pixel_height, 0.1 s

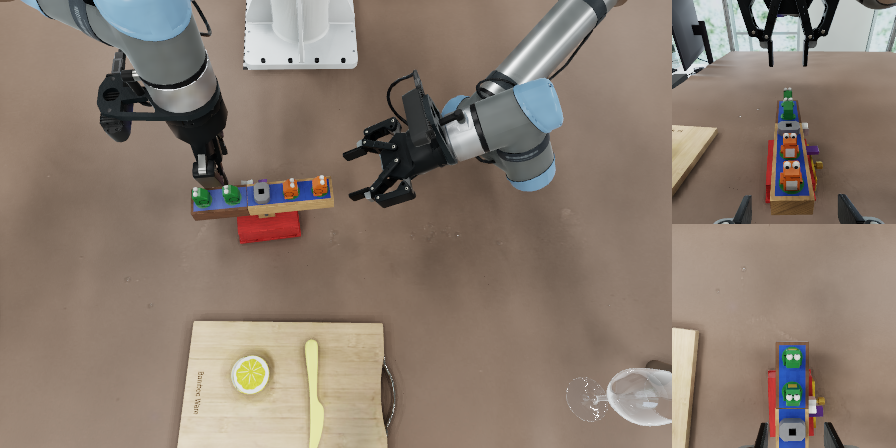R -152 589 346, 3 100 0, -10 0 99, 51. L 49 657 370, -85 51 -10, -11 1 99, 75. Camera 803, 4 92 39, 100 -4 0

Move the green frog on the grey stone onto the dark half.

R220167210500500500499 L350176147500500500499
